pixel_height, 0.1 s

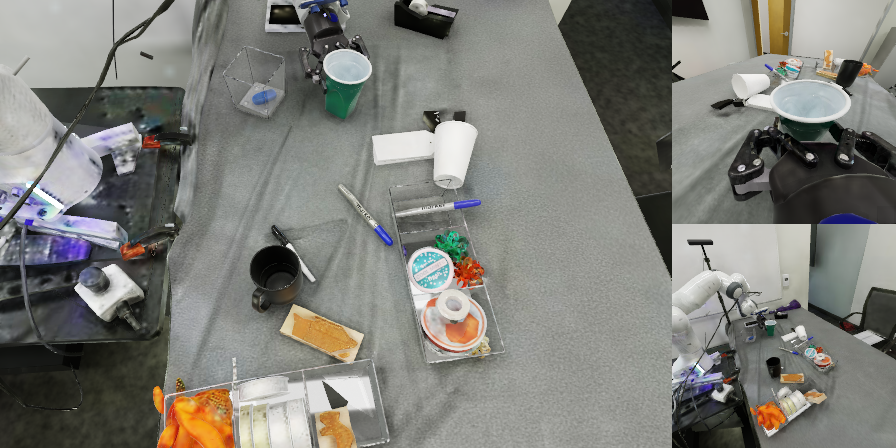R 26 681 676, 33 33 -88, -93 -4 -37, 83. Camera 752, 1 89 46, 100 -1 0

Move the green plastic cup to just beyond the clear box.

R348092051502499497505
